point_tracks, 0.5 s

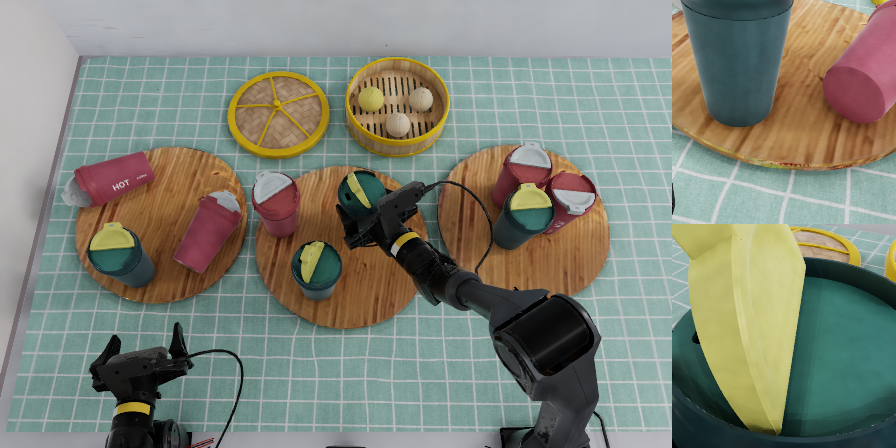R 45 -43 956, -50 -61 61, 85 -46 24, 78. L -317 190 863, -13 -68 72, 98 -19 0, 100. Camera 969, -1 -39 -92
0: (397.5, 241.9, 0.883)
1: (338.0, 213.1, 0.945)
2: (382.4, 189.3, 0.968)
10: (135.9, 404.3, 0.776)
11: (181.6, 330.7, 0.863)
12: (111.5, 344.5, 0.863)

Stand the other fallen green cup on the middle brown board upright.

0: (396.5, 240.3, 0.878)
1: (338.5, 209.0, 0.937)
2: (377.6, 186.9, 0.957)
10: (135.9, 404.2, 0.776)
11: (181.7, 330.6, 0.863)
12: (111.6, 344.4, 0.863)
